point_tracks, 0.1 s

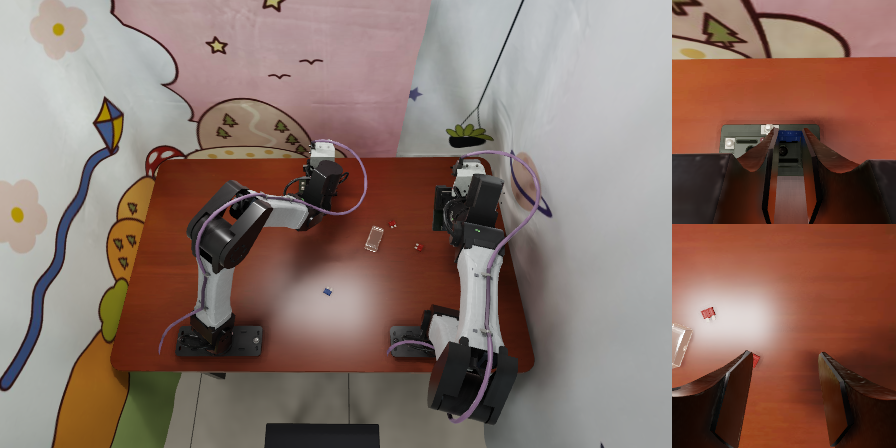R 268 -23 932, 2 -37 93, 100 0 -3, 54. L -39 -132 1102, 1 -62 78, 100 1 0, 18. Camera 970, -2 -46 -89
0: (464.4, 234.1, 0.820)
1: (434.4, 214.3, 0.933)
2: (466.1, 214.2, 0.931)
10: (320.3, 201.4, 1.008)
11: (328.8, 176.4, 1.102)
12: (315.2, 176.3, 1.102)

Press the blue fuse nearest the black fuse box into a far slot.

0: (464.4, 234.2, 0.820)
1: (434.4, 214.3, 0.933)
2: (466.1, 214.2, 0.931)
10: (318.6, 208.1, 1.018)
11: (324.7, 179.5, 1.104)
12: (317.6, 179.4, 1.104)
